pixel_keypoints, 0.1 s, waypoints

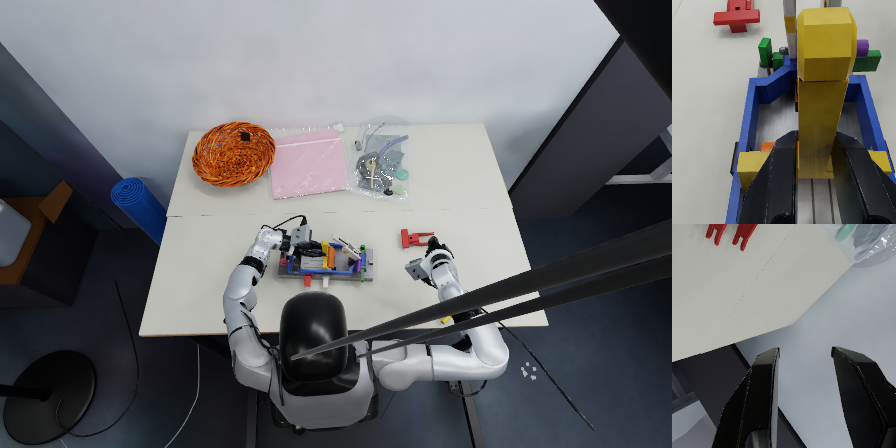R 275 51 969, 14 -42 89, -64 -73 -24, 25. L -38 80 1038, 92 23 31, -5 87 -49, 14. Camera 1046, -2 -49 -87

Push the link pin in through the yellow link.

R604562499605537501593517498 L453530501492547504493538497
